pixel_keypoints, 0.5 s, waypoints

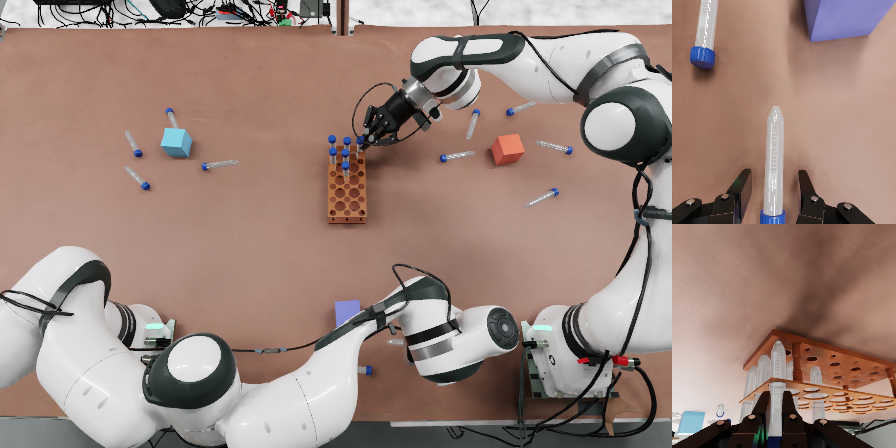R 76 -223 1112, -66 58 47, 49 81 -31, 13. L 195 290 985, -24 33 91, 5 -94 35, 42. Camera 1045, -1 -35 -94

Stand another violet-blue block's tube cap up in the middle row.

R559332498523370501532389496 L602674501579671494578684509
